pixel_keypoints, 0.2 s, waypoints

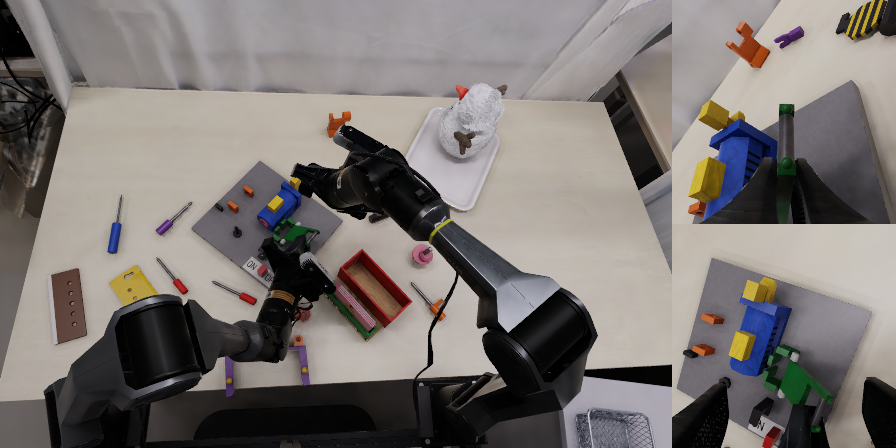R -16 -52 744, -33 5 94, 88 39 28, 71. L -67 40 827, 19 -68 71, 49 69 53, 8. Camera 859, 11 -41 -91

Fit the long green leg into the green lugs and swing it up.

R515444500467441499515474501 L447600511466534508461524513
